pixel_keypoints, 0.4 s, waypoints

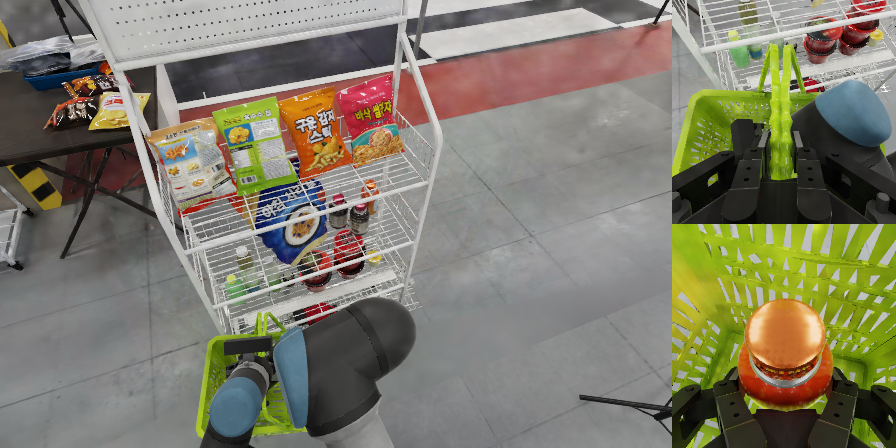R -256 482 1056, -57 68 47, -33 -71 62, 62. L -172 315 871, -5 9 99, 99 -8 6, 19. Camera 1634, 0 -66 -76

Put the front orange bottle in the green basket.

R430725505411767517409744493 L418726500431702500422703501
